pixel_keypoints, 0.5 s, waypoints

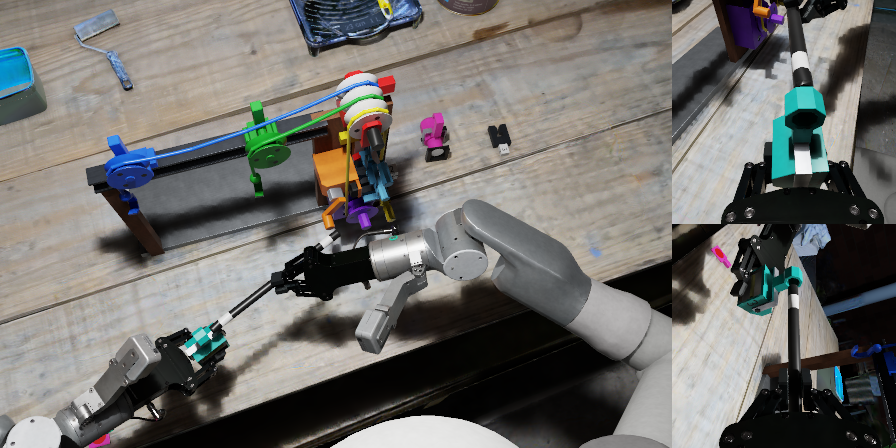R -76 83 884, -96 22 19, -29 -70 -65, 11. L -189 181 916, 70 -38 61, 64 72 -28, 37. Camera 1067, 0 -39 -92

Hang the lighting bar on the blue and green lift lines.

R522567495443600492438586500 L299749500376691506368675494
